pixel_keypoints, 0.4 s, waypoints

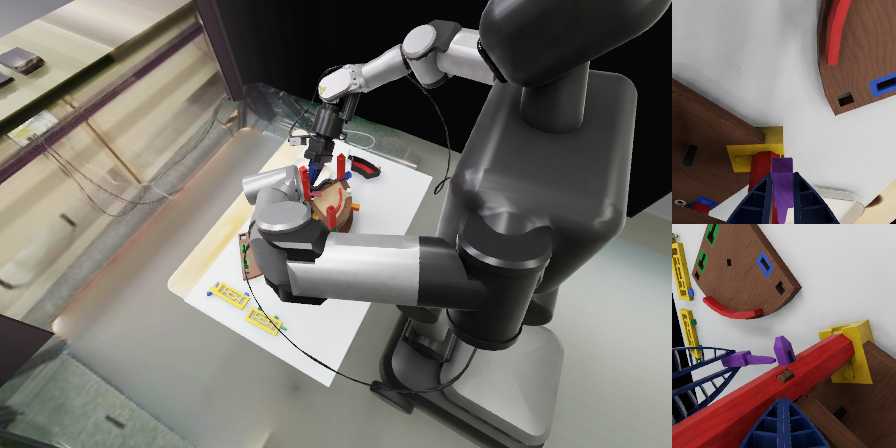R -81 -118 971, -33 89 32, 38 -18 91, 0. L -123 -23 948, 3 24 97, -99 -15 7, 11. Camera 910, 0 -51 -86

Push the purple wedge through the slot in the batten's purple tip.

R486390500473446500476445500 L453471500457488500463489501
